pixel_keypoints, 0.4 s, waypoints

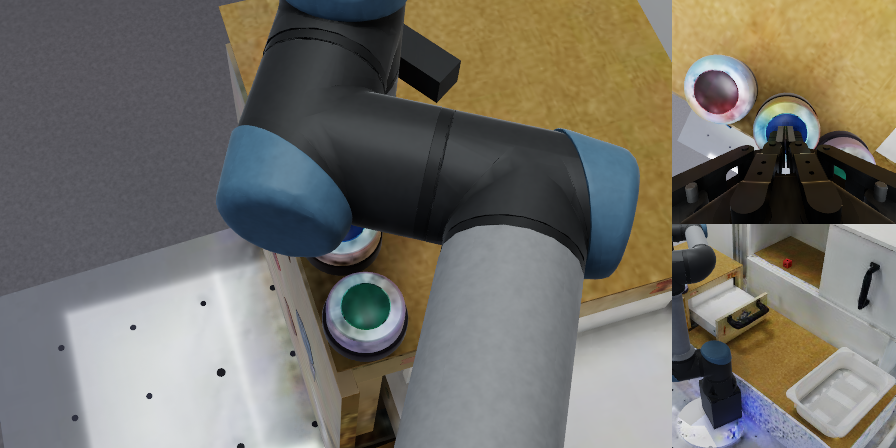R 5 -17 816, 0 46 89, 77 57 -30, 1. Camera 996, 0 -46 -89

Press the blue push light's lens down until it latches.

R507360506498468504513484506
